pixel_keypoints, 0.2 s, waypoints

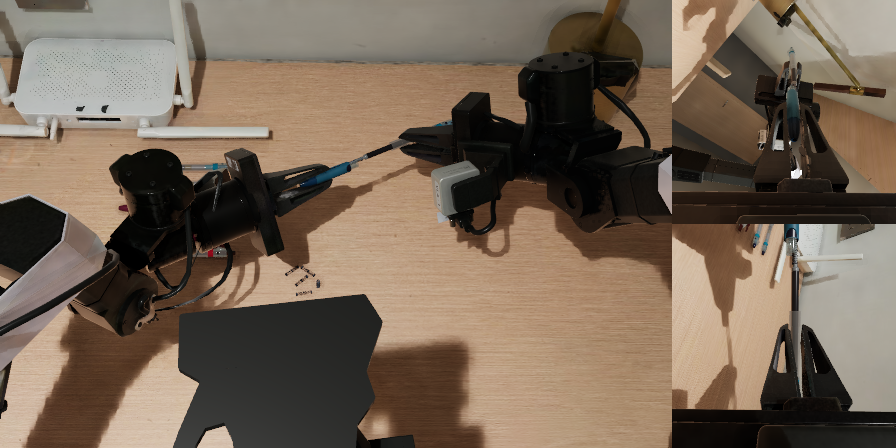R 80 -86 816, -82 -15 55, -18 -85 -49, 8. L -18 -47 794, 88 -36 31, -25 -90 -35, 10. Camera 851, 3 -44 -90

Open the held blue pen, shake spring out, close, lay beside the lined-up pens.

R683395500577391497574365502 L365497495471419497475445493
